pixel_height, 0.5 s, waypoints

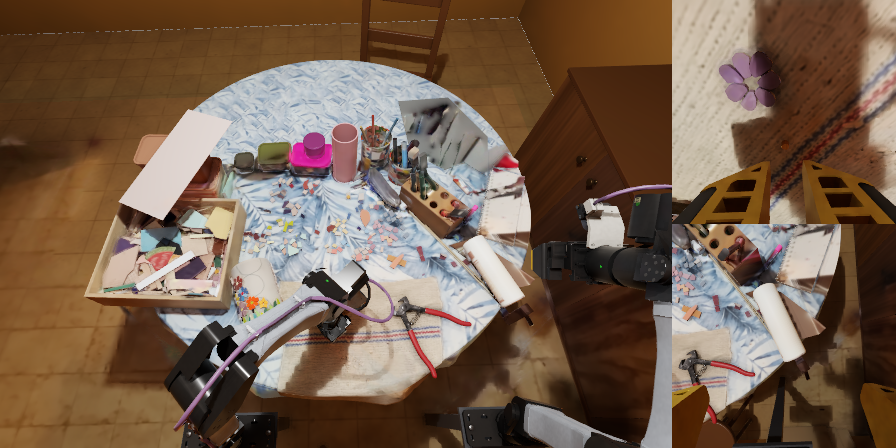R 409 594 244, 0 88 47, 100 1 -1, 93. L -34 862 189, 0 100 -1, 64 -1 -77, 16. Camera 904, -2 88 48, 100 2 0

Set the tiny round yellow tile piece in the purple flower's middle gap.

L329326017500499501499
